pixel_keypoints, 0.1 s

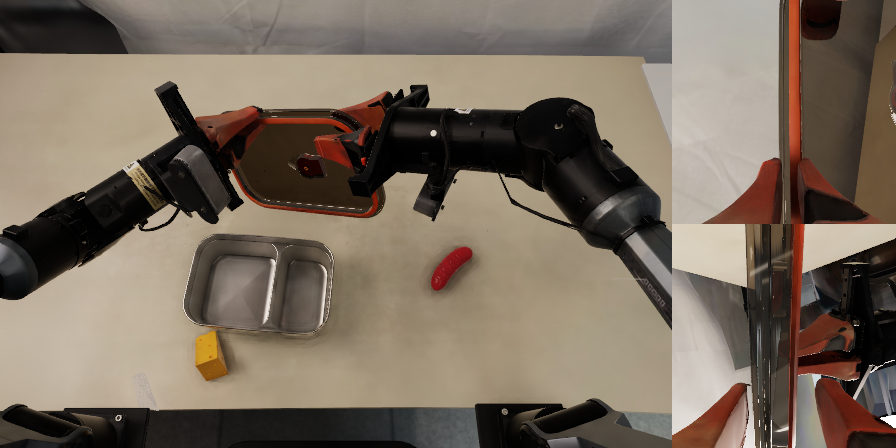R 1 -99 516, -85 -14 51, -45 70 -56, 39. L -98 -122 550, 75 -59 30, 29 70 65, 9. Camera 738, 0 -45 -90

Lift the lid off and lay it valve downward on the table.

R649378459547346469523400462 L330431498420356492413334502
